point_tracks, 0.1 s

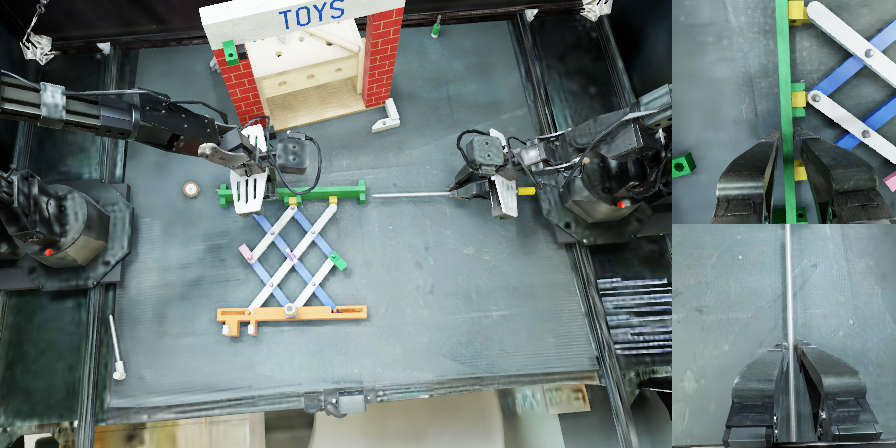R 211 -59 848, -69 25 68, -3 -95 32, 5. L -112 -60 848, 35 29 89, 3 95 -32, 9. Camera 818, -1 -32 -95
0: (514.6, 170.0, 0.766)
1: (452.7, 198.1, 0.844)
2: (451.2, 185.4, 0.852)
10: (239.4, 164.4, 0.741)
11: (274.3, 198.4, 0.844)
12: (274.6, 183.7, 0.853)

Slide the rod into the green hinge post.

0: (512.3, 171.5, 0.769)
1: (450.0, 197.8, 0.846)
2: (448.9, 187.6, 0.852)
10: (239.4, 164.4, 0.741)
11: (274.3, 196.0, 0.845)
12: (274.5, 185.9, 0.852)
